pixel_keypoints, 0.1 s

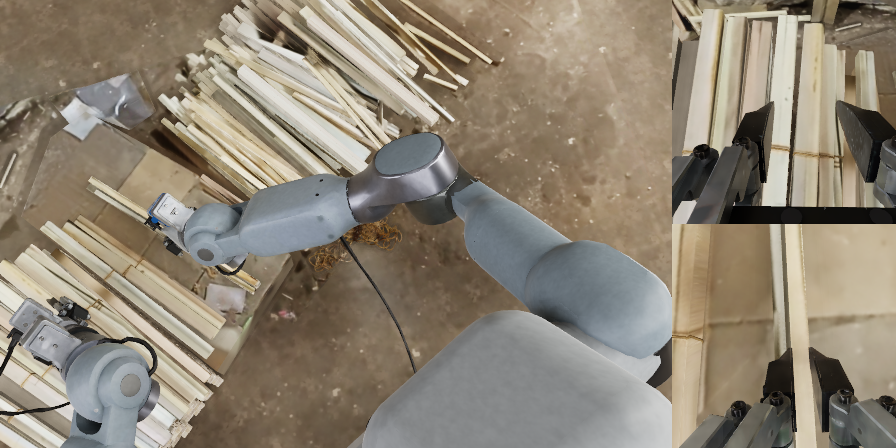R -321 13 1366, -43 -1 90, 53 -81 24, 12. L -453 138 1067, -61 -18 77, 53 -82 23, 41. Camera 1437, 0 -28 -96

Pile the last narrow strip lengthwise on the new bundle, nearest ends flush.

R354512502337517503343505501 L231669500221607501194661500
